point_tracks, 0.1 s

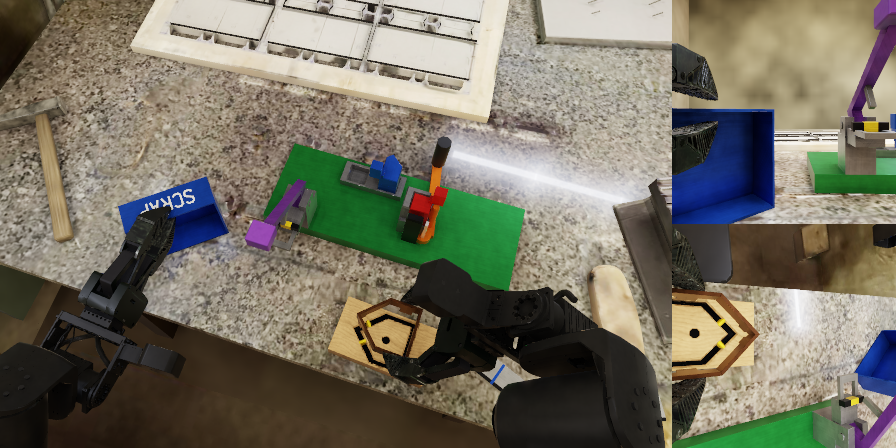R 78 145 714, -55 16 82, 35 -85 40, 74. L -251 -13 765, 37 -84 41, -1 43 90, 21. Camera 796, 0 -43 -90
0: (457.7, 329.8, 0.616)
1: (382.0, 361.8, 0.695)
2: (402.9, 298.3, 0.733)
10: (122.4, 287.1, 0.716)
11: (169.8, 221.2, 0.783)
12: (161.8, 208.6, 0.746)

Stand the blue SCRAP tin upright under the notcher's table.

0: (457.7, 330.0, 0.616)
1: (386.9, 347.3, 0.703)
2: (398.5, 311.8, 0.724)
10: (125.0, 282.3, 0.719)
11: (172.1, 217.0, 0.786)
12: (164.1, 204.4, 0.749)
